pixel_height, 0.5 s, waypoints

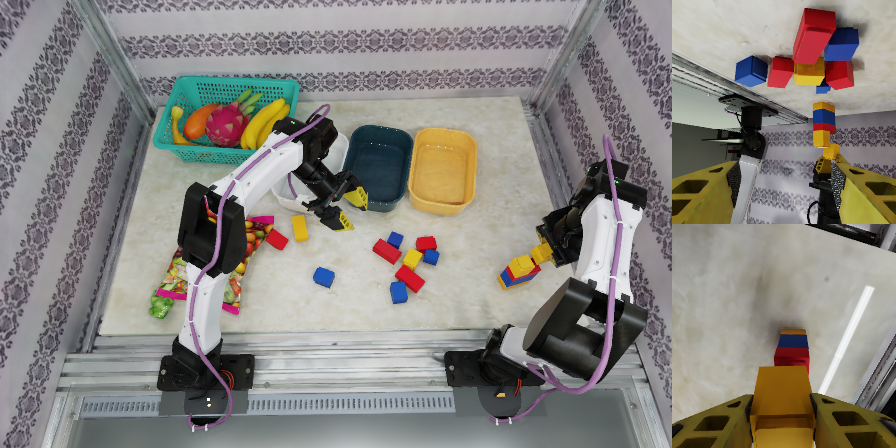R 425 795 377, 5 99 11, 31 9 -95, 31. L 25 784 454, 65 65 -39, 50 2 87, 52. Camera 939, -2 87 49, 100 2 0

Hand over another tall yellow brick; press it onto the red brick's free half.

R547253134495502502469 L356216156500500500501
